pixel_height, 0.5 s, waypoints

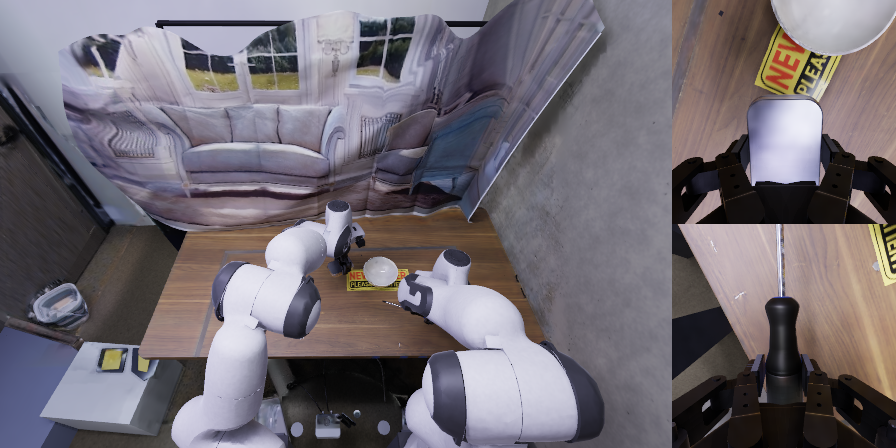R 318 999 489, 0 100 0, 39 0 92, 32. L 23 1026 708, 4 100 1, 43 -1 -90, 59. Camera 1153, 0 74 67, 100 0 0

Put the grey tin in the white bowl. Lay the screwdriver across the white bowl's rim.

R429315152500501500469 L359263134498498505460
